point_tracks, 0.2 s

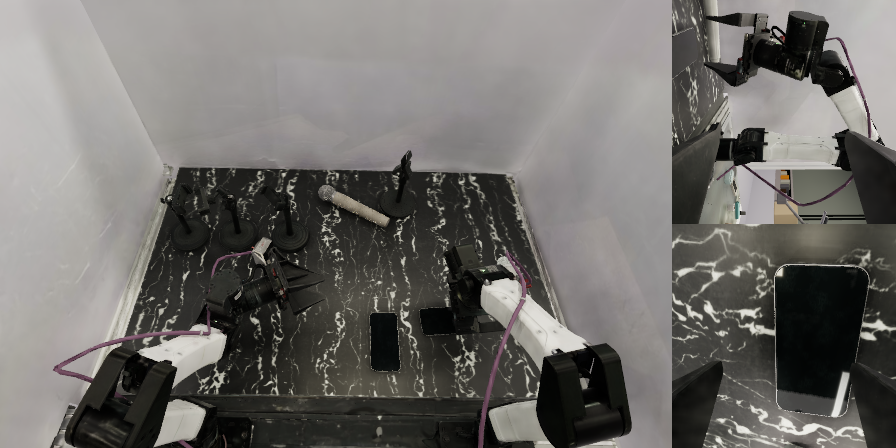R 306 203 928, 36 33 87, 5 93 -37, 90. L -40 132 797, 91 -34 25, 2 -57 -82, 90. Camera 943, 2 -57 -82
0: (456.0, 298.2, 0.823)
1: (456.2, 284.0, 0.948)
2: (463.8, 328.9, 0.907)
10: (263.3, 308.4, 0.767)
11: (316.7, 274.4, 0.752)
12: (318.0, 296.8, 0.842)

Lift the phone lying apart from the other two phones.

0: (455.8, 298.3, 0.825)
1: (455.8, 284.5, 0.950)
2: (463.8, 329.5, 0.908)
10: (263.3, 308.4, 0.767)
11: (316.7, 274.4, 0.752)
12: (318.0, 296.9, 0.842)
